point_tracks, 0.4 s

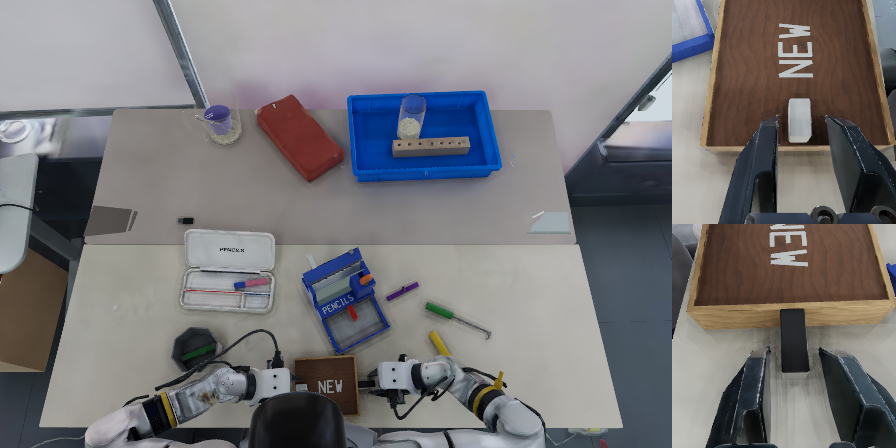R 75 329 967, -78 31 54, -5 -90 43, 26. L -75 331 944, 77 23 59, 5 91 -42, 26. Camera 1039, 0 -42 -91
0: (424.4, 376.4, 0.902)
1: (373.7, 395.9, 0.957)
2: (371.8, 372.5, 0.977)
10: (245.5, 387.6, 0.873)
11: (298.8, 401.2, 0.934)
12: (298.3, 377.3, 0.954)

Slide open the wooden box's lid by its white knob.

0: (419.2, 377.0, 0.907)
1: (369.0, 396.4, 0.962)
2: (367.0, 373.2, 0.981)
10: (249.1, 387.4, 0.879)
11: (301.8, 400.5, 0.941)
12: (301.1, 376.7, 0.960)
